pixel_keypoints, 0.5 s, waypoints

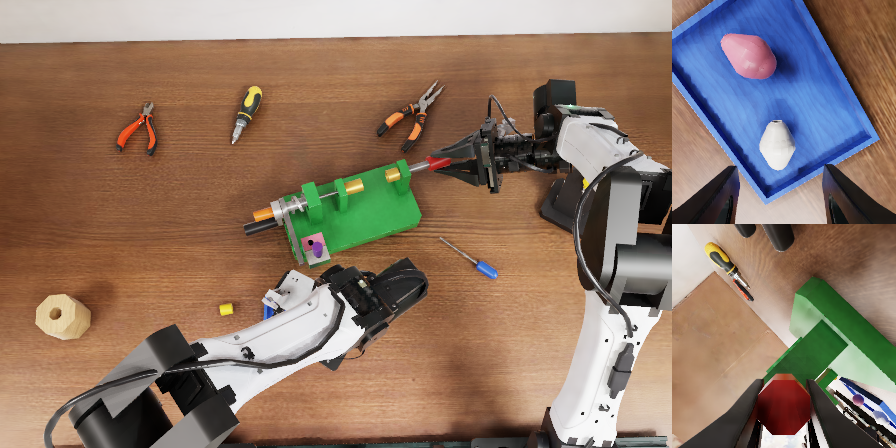R 169 -101 896, -91 5 42, 24 88 41, 22. L -17 155 831, -20 21 96, 53 -80 28, 43. Camera 883, -1 -36 -93

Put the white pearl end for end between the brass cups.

R693394506616391518618414511 L501651528495633523474681523
